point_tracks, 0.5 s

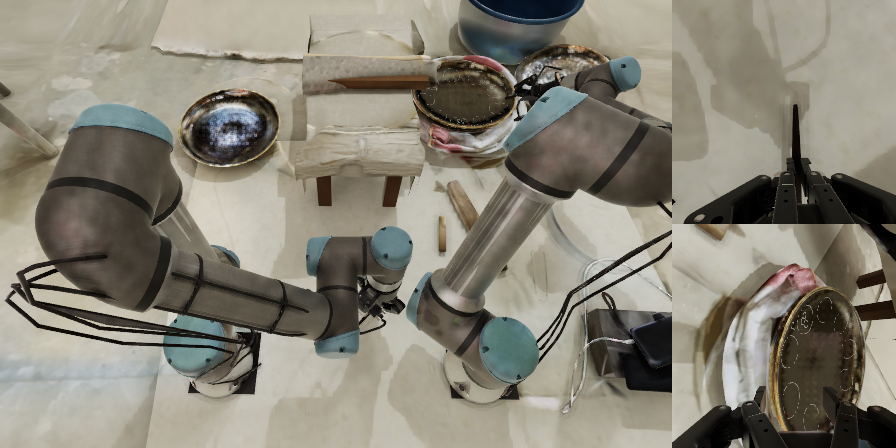R 522 -341 1153, -40 -3 92, -48 -85 -23, 64. L 102 194 969, 0 50 87, -74 -58 34, 10. Camera 986, -1 -50 -87
0: (550.1, 96.9, 1.043)
1: (518.8, 120.9, 1.163)
2: (508.1, 94.7, 1.143)
10: (382.1, 285.0, 0.865)
11: (372.4, 298.8, 0.974)
12: (381.9, 306.8, 0.964)

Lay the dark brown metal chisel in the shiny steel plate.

0: (550.1, 96.8, 1.043)
1: (518.9, 120.9, 1.163)
2: (508.1, 94.5, 1.143)
10: (344.4, 239.8, 0.903)
11: (340.8, 259.2, 1.010)
12: (346.5, 264.1, 1.003)
